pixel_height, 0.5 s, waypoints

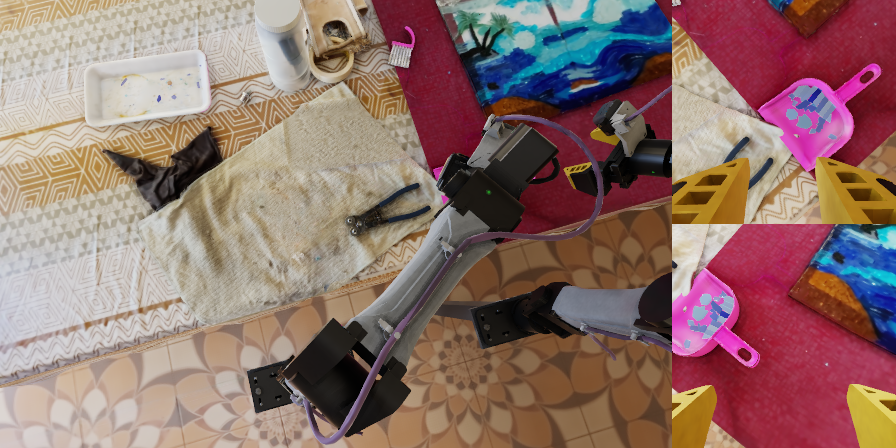R 447 664 258, -47 79 38, 64 1 77, 84. L 227 637 205, 22 86 46, 90 0 -43, 39. Camera 802, 0 98 19, 100 0 0

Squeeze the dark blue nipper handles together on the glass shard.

R584153138500500500501 L469176163500500500501
